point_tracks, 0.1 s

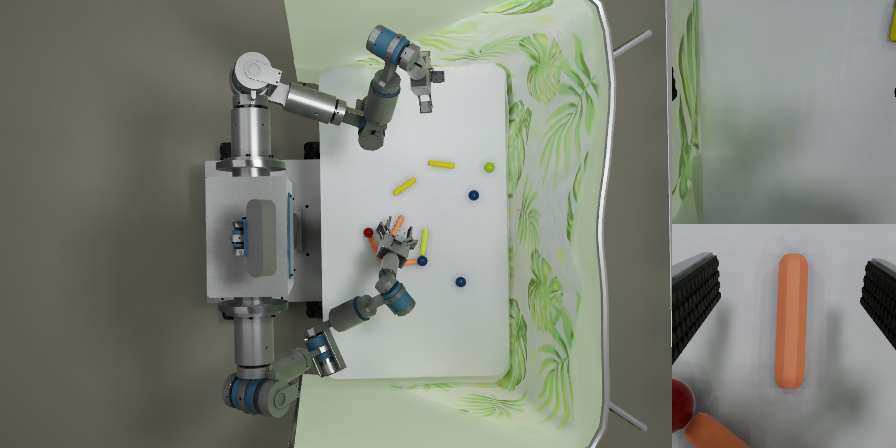R 197 3 1928, 19 -43 88, 89 45 2, 64. L 249 -362 1665, 26 -2 97, 3 100 2, 92. Camera 1991, 2 0 -100
0: (395.4, 242.4, 1.822)
1: (387.5, 218.8, 1.927)
2: (411.6, 230.9, 1.929)
10: (423.4, 79.6, 1.549)
11: (429.6, 109.6, 1.665)
12: (428.3, 67.5, 1.664)

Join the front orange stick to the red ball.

0: (393.4, 245.1, 1.833)
1: (390.1, 223.7, 1.939)
2: (405.5, 231.6, 1.940)
10: (423.5, 79.6, 1.549)
11: (429.7, 109.6, 1.665)
12: (428.3, 67.5, 1.663)
